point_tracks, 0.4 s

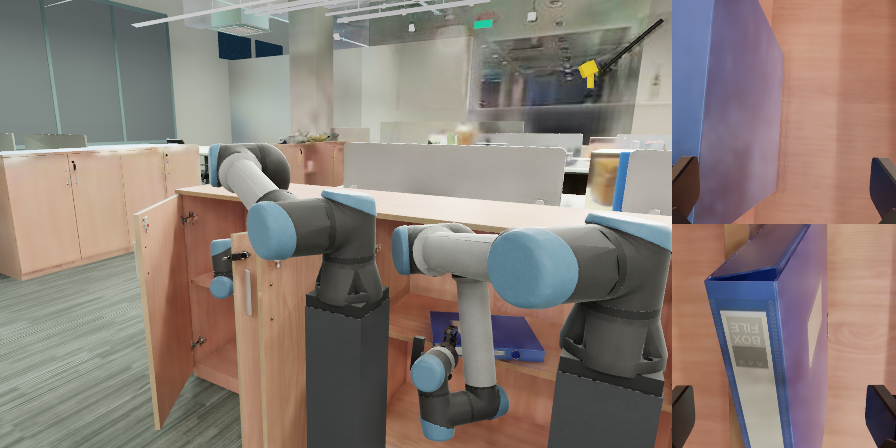R 342 361 1282, 46 4 89, 11 -99 -2, 85. L -346 192 1739, 11 -7 99, 2 -100 -7, 85. Camera 678, 0 -97 -22
0: (443.7, 357.7, 1.175)
1: (451.4, 365.9, 1.282)
2: (455.7, 330.3, 1.281)
10: (238.2, 278.5, 1.620)
11: (248.2, 259.6, 1.735)
12: (248.2, 285.9, 1.743)

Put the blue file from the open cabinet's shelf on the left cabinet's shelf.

0: (447.5, 366.8, 1.217)
1: (456.9, 363.5, 1.332)
2: (459.0, 331.5, 1.308)
